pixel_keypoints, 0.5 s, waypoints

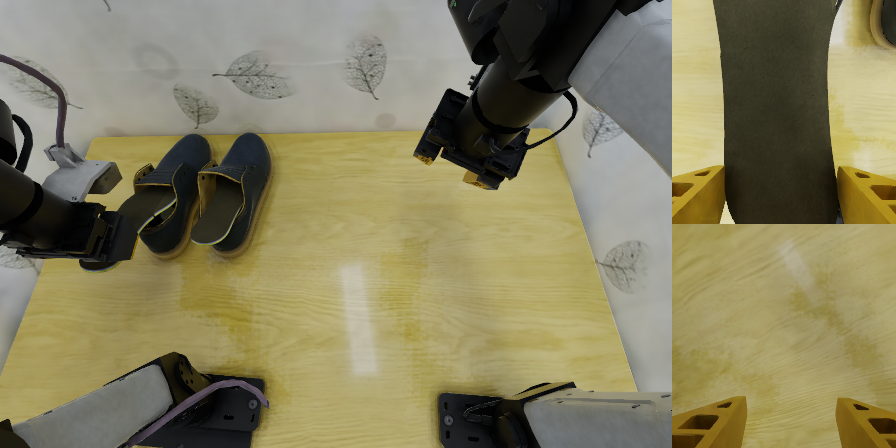R 149 -77 426, -2 23 97, 89 45 -9, 46. L -317 33 444, 0 40 91, 100 4 -2, 55. Camera 562, -4 -41 -91

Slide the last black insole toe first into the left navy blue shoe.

R659335501 L241457657320513622282511623
